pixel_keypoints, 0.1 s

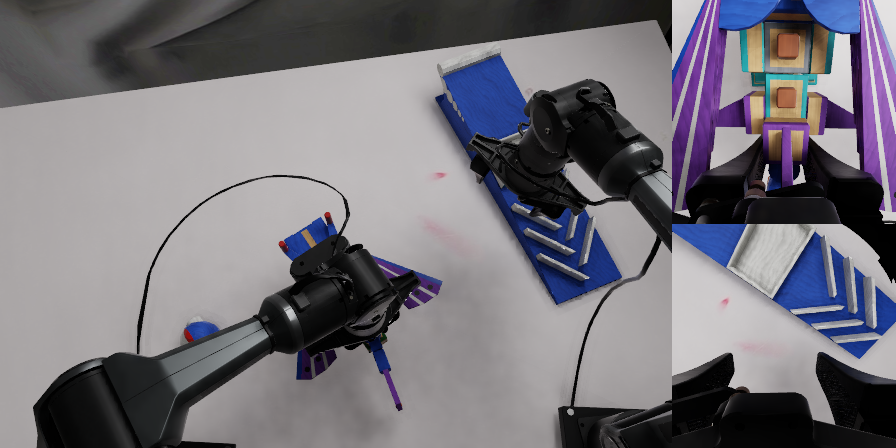R 246 -47 749, 3 26 96, 82 55 -17, 79. L 38 134 726, 8 33 94, 84 -53 11, 31. Camera 843, -10 -41 -91

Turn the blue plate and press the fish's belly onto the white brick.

R702400500642420500706479499 L530623506537644502525657506
